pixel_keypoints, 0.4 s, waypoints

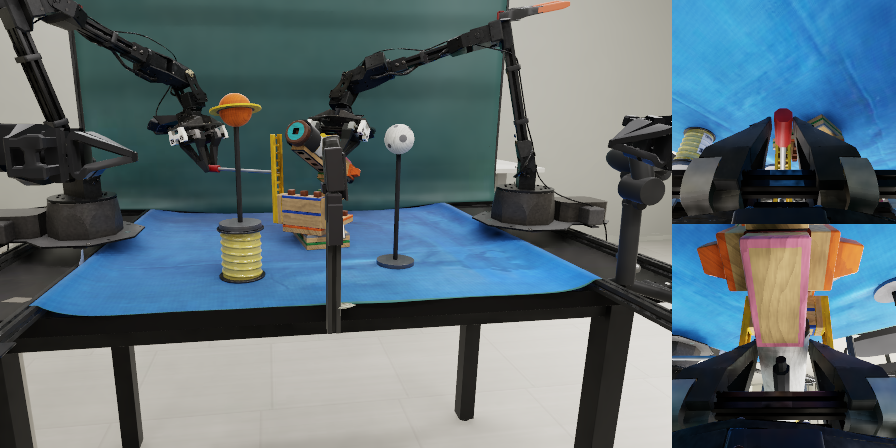R -18 -150 1069, -27 92 -27, 89 12 -45, 43. L -297 -133 1091, 25 96 11, 43 -21 88, 15. Camera 274, 0 -98 -22

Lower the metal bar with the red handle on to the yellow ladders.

R506336500482401498502404503 L368339489386414484380415495
